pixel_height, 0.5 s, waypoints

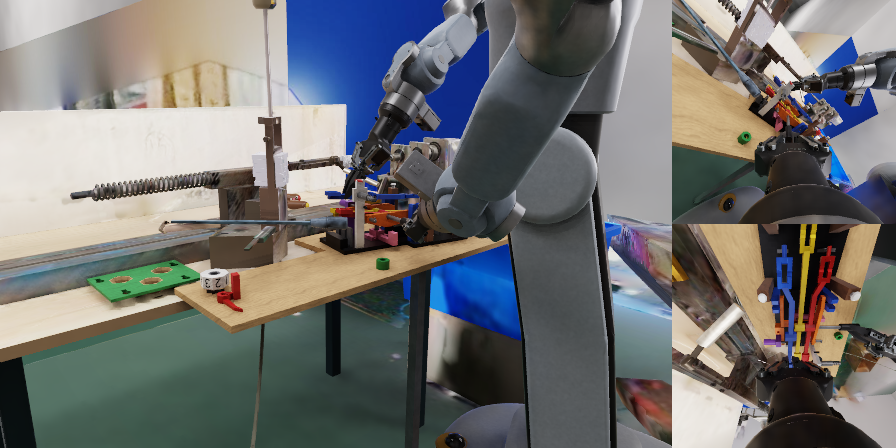R 19 193 1001, -53 80 -29, 47 -1 -89, 9. L 134 228 906, -12 36 93, 62 -70 35, 15. Camera 307, 0 25 97, 100 0 0

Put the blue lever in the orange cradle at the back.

R346198105499498503491 L411223079500499499485
